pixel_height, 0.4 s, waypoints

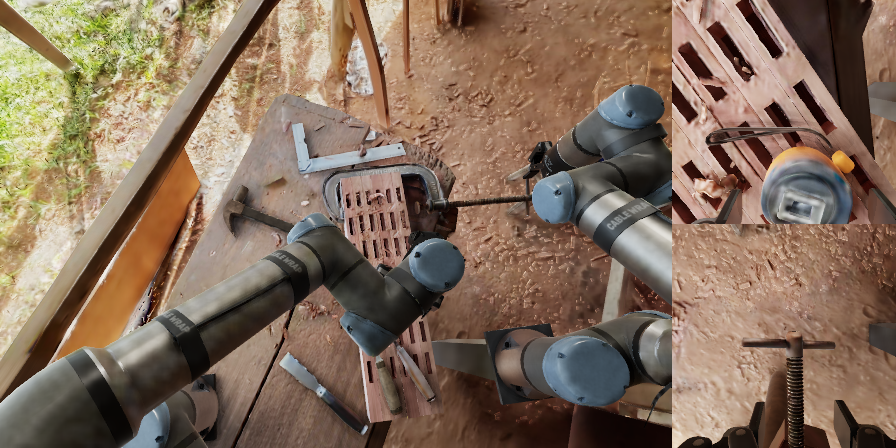R 472 780 347, 0 100 0, 8 0 -100, 50. L 144 798 96, 0 100 -1, 88 0 -48, 85. Camera 897, 0 95 31, 100 0 0

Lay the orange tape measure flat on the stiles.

R532186117500500500499 L403290133500500500501
